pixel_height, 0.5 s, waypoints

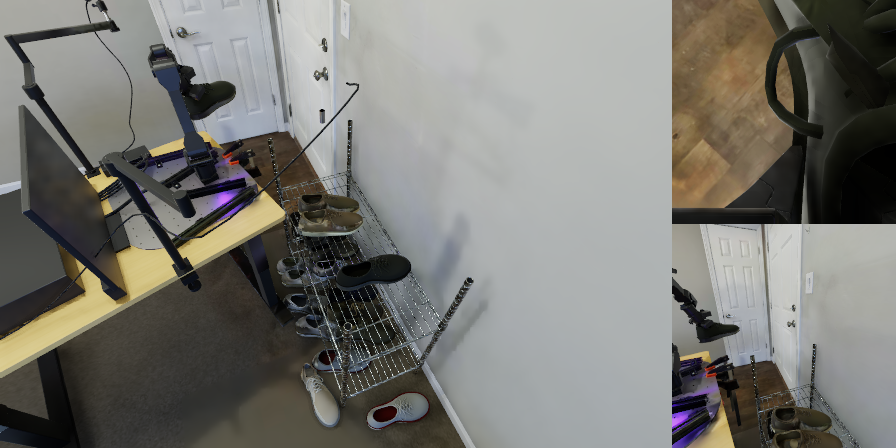R -646 716 1374, 14 88 45, 90 7 -43, 7. Camera 818, 0 76 65, 100 0 0

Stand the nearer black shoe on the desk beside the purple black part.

R173117089483554505493
